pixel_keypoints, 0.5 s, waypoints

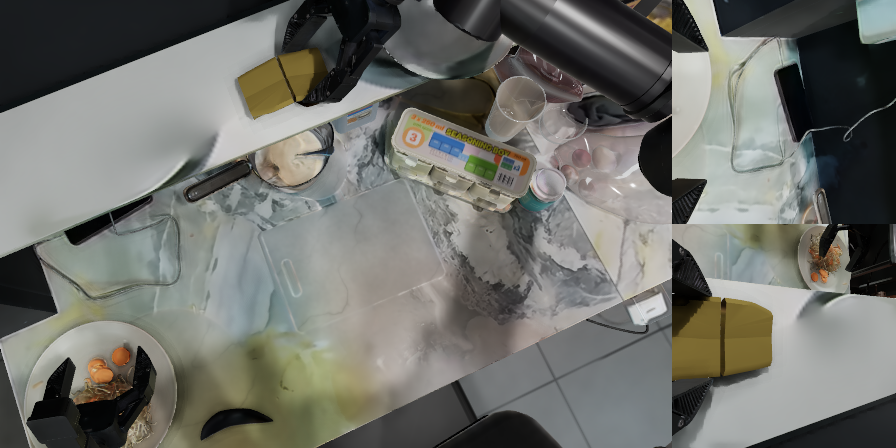R -47 -195 744, -57 41 72, -36 -90 22, 72. L -359 198 891, -15 -64 75, 99 -15 6, 103. Camera 1021, 0 -23 -97

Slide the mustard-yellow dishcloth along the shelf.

R483160403462307440438218439
